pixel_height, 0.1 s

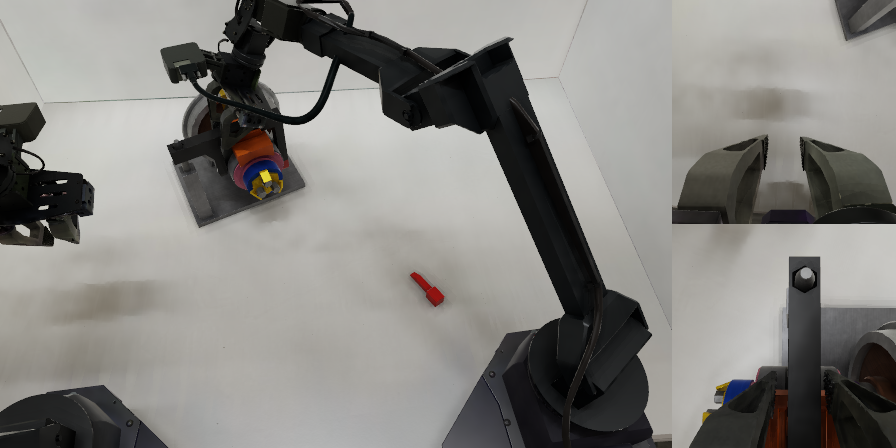R -181 538 535, -42 88 -23, -45 2 89, 30. L -353 509 328, -3 99 15, 99 1 13, 27. Camera 715, -1 83 56, 100 1 0

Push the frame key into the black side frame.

R222130186501500501500 L061237206500500500501
